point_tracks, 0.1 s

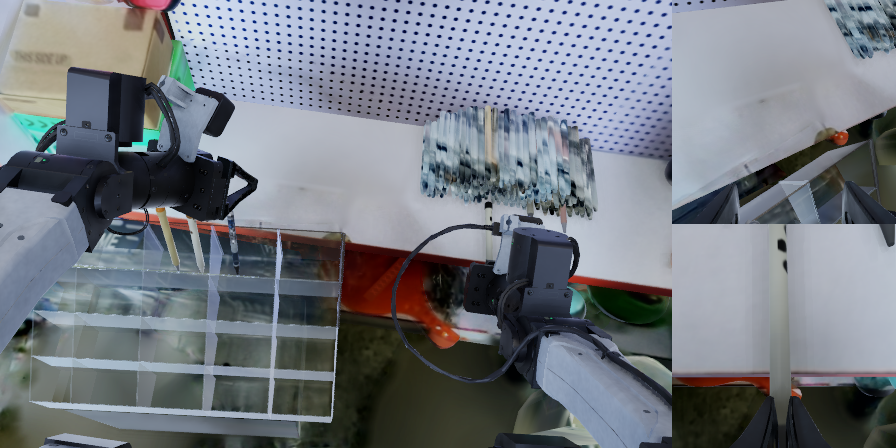R 225 71 746, 5 -21 98, 99 13 -3, 8. L -126 -56 625, 52 -10 85, 83 32 -46, 49. Camera 701, 4 -46 -89
0: (515.2, 302.5, 0.629)
1: (481.9, 271.8, 0.746)
2: (501.2, 274.3, 0.745)
10: (150.8, 180.4, 0.523)
11: (253.6, 185.9, 0.609)
12: (211.7, 170.0, 0.641)

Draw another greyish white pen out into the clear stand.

0: (514.4, 333.7, 0.618)
1: (482.7, 302.3, 0.737)
2: (496.7, 304.3, 0.736)
10: (164.5, 154.4, 0.525)
11: (271.6, 167.6, 0.600)
12: (231.3, 160.4, 0.642)
